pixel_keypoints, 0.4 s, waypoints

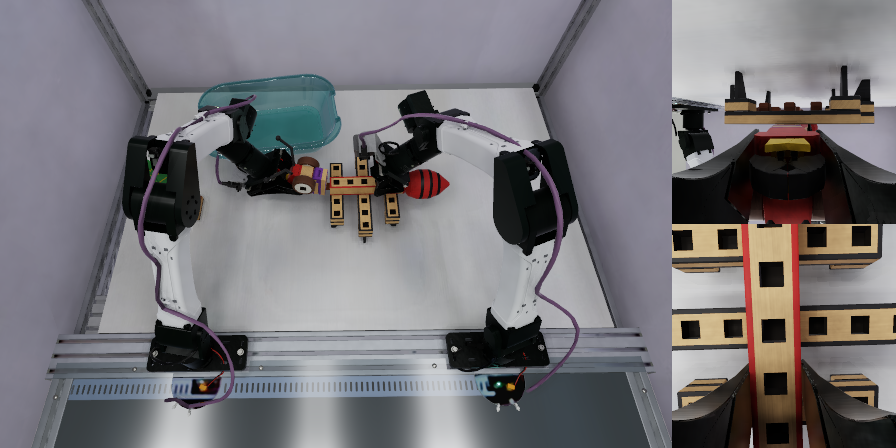R 96 -88 951, -69 36 63, -2 -88 48, 31. L -90 -94 955, 59 46 66, 15 -87 47, 44. Camera 872, -1 -48 -88

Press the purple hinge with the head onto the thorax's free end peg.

R578408504536452505536433497 L424422504466440494466467501
